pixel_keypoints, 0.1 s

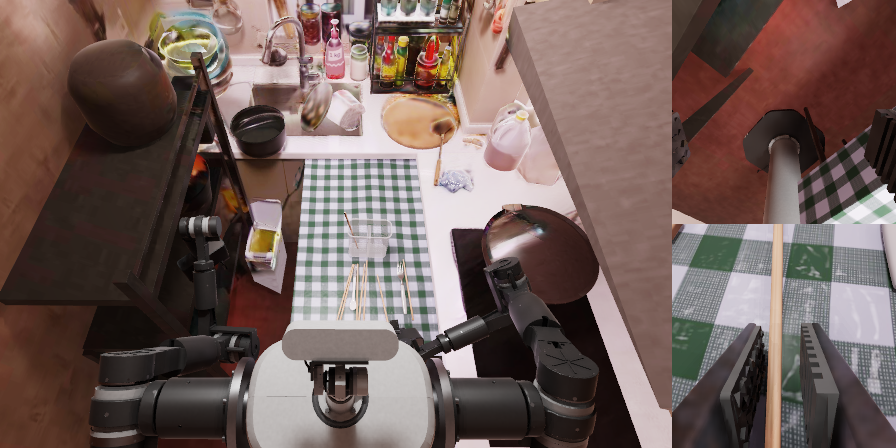R 186 351 1377, -9 -18 98, 99 -12 7, 16. L -411 165 1351, 1 55 84, 76 -55 35, 80. Camera 1359, -1 -56 -83

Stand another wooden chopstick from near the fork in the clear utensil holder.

R563679500550655500557653500
